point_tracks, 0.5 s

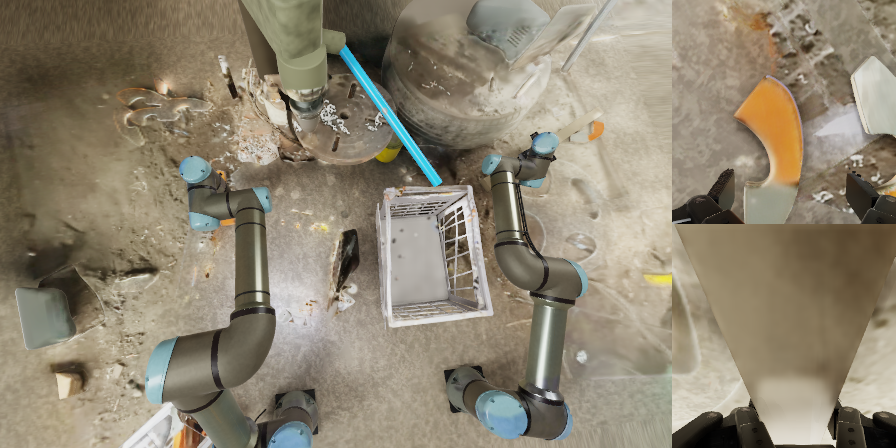R 897 -329 1240, 55 -16 82, -48 -86 16, 50. L -394 -82 1068, -5 20 98, -74 -66 10, 88. Camera 1113, 6 -21 -98
0: (543.6, 146.6, 1.142)
1: (547.4, 154.9, 1.235)
2: (537.7, 141.6, 1.246)
10: (219.5, 192.1, 0.951)
11: (220.5, 192.8, 1.073)
12: (240.8, 211.6, 1.063)

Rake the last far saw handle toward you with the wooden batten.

0: (543.9, 149.9, 1.138)
1: (546.1, 157.0, 1.231)
2: (543.0, 151.0, 1.236)
10: (219.5, 192.1, 0.951)
11: (220.5, 192.7, 1.073)
12: (240.8, 211.6, 1.063)
